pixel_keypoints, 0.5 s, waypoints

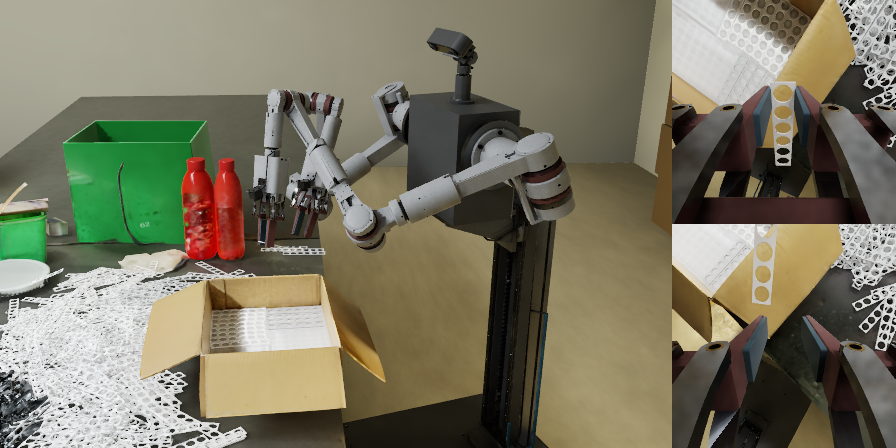R -81 16 1845, -27 96 -9, -75 -15 65, 31. L -159 36 1739, -8 99 10, -67 -13 74, 20. Camera 839, 0 -94 -34

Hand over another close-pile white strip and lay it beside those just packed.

R480439500475513499458508501 L422499422429575439430583436
